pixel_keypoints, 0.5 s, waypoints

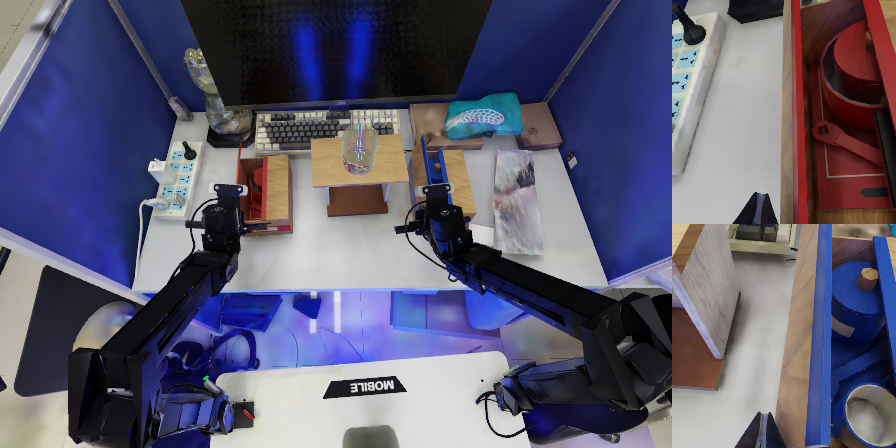R 207 -34 819, -12 -50 86, 99 -14 5, 0. L -256 -29 804, -22 -45 86, 96 6 28, 0. Camera 833, -2 -44 -90

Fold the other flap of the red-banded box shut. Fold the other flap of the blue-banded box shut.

R622518520599476512607475512 L416520529419485524411484524
